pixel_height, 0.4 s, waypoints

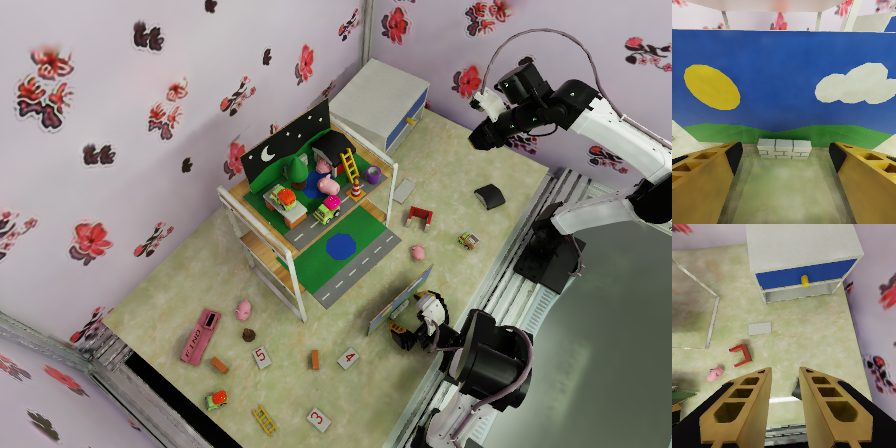R 337 782 721, -44 81 38, 66 0 75, 25. L 166 993 359, -67 28 68, 71 -1 70, 89. Camera 1024, 0 86 52, 100 0 0

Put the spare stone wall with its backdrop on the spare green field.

R476136242500500500501 L403311019497504499499
